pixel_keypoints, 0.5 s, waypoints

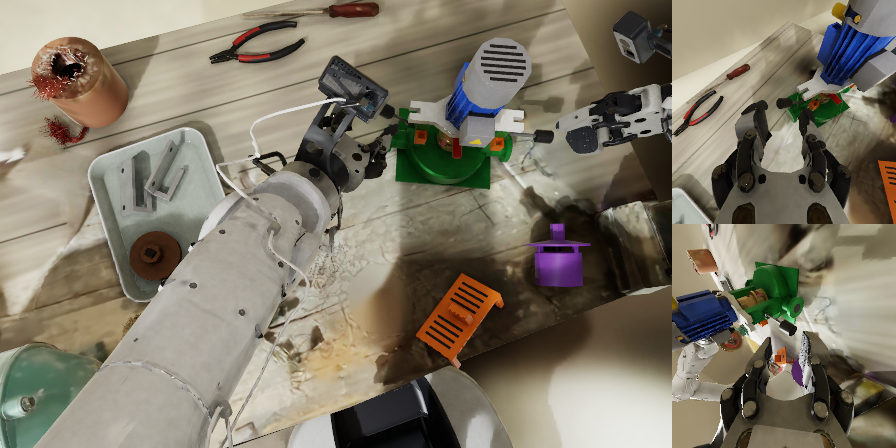R 325 -131 658, -76 12 64, 65 21 73, 39. L 47 -133 607, 50 -63 59, 82 56 -9, 41. Camera 703, 4 -21 -98

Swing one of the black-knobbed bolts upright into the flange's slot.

R812332527707356526719377520 L489425500557367500515327500
